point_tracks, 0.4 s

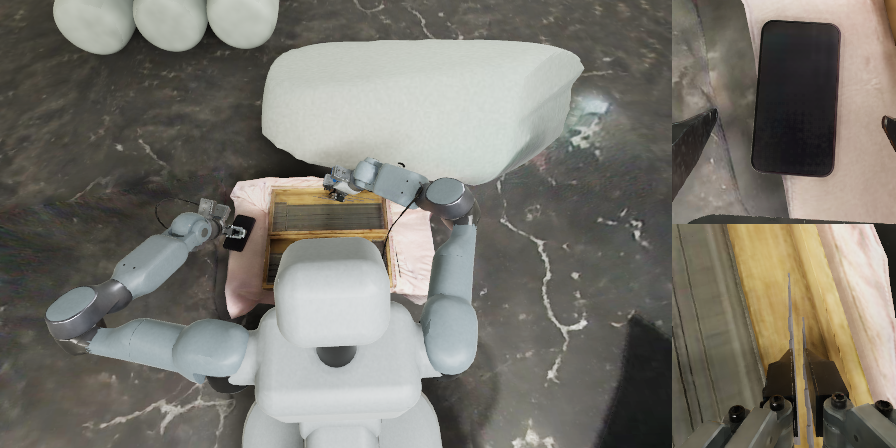R -24 -105 1505, -43 17 89, 21 -94 28, 8. L -362 18 1399, 14 1 99, 97 20 -14, 101. Camera 1533, -2 -50 -87
0: (343.8, 188.2, 1.398)
1: (328.8, 199.7, 1.500)
2: (330.4, 192.8, 1.509)
10: (217.9, 229.2, 1.280)
11: (248.9, 232.6, 1.390)
12: (216.6, 225.6, 1.407)

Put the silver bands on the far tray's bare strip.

0: (346.4, 183.4, 1.350)
1: (330.6, 196.0, 1.452)
2: (332.6, 187.5, 1.461)
10: (217.9, 229.4, 1.280)
11: (249.0, 232.7, 1.390)
12: (216.6, 225.7, 1.407)
